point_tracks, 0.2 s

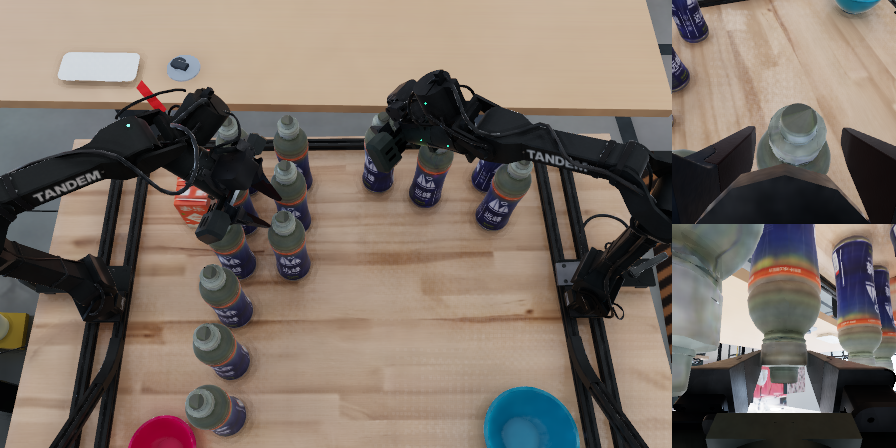R 87 -185 971, -60 -25 76, -67 68 -30, 39. L -110 -23 867, 75 48 46, -31 86 -40, 48. Camera 1018, -1 -42 -91
0: (431.6, 130.2, 0.879)
1: (393.7, 113.0, 0.980)
2: (373.1, 132.8, 0.962)
10: (205.5, 171.7, 0.812)
11: (261.2, 228.0, 0.854)
12: (276.0, 192.7, 0.881)

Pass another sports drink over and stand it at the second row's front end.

0: (433.0, 127.9, 0.873)
1: (387.3, 116.0, 0.966)
2: (380.2, 122.8, 0.959)
10: (204.6, 170.8, 0.811)
11: (259.9, 227.5, 0.853)
12: (275.0, 192.1, 0.880)
